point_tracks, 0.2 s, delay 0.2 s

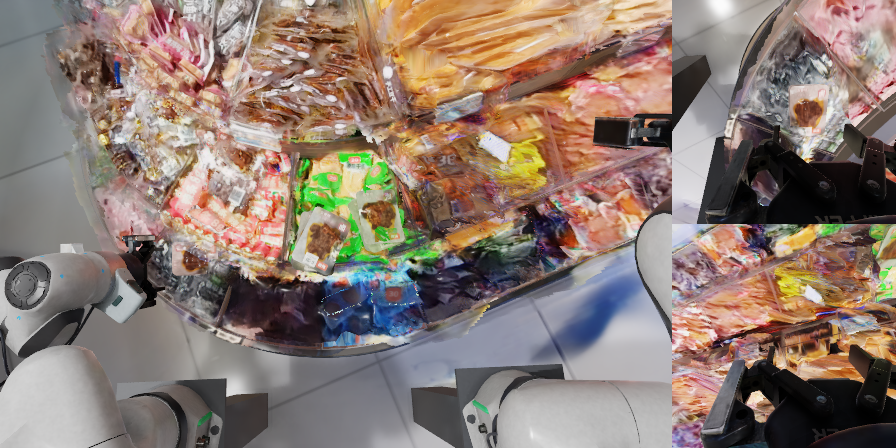R 363 -119 615, -2 -24 97, -100 4 -2, 88. L -367 94 1054, 21 2 98, -3 -100 2, 78. Camera 1852, 0 -28 -96
0: (706.9, 132.4, 0.498)
1: (678.2, 125.0, 0.616)
2: (590.3, 127.8, 0.614)
10: (124.6, 273.3, 0.937)
11: (159.7, 245.2, 1.056)
12: (160.8, 292.5, 1.053)

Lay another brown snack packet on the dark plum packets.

0: (657.0, 135.8, 0.484)
1: (635.0, 126.9, 0.602)
2: (545.8, 131.0, 0.599)
10: (124.6, 273.3, 0.937)
11: (159.6, 245.3, 1.056)
12: (160.9, 292.4, 1.053)
